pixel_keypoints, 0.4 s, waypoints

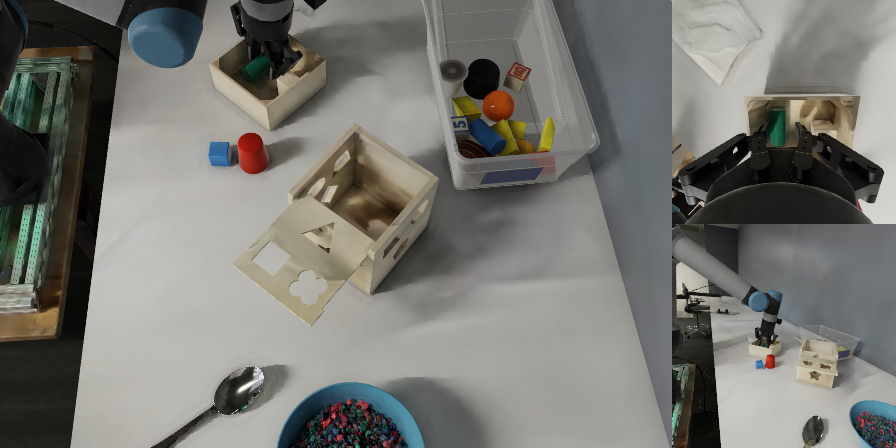R -116 -268 1033, -13 31 94, 71 69 -13, 40. Camera 841, -1 -45 -89

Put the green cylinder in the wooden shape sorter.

R431195507417246506440279507
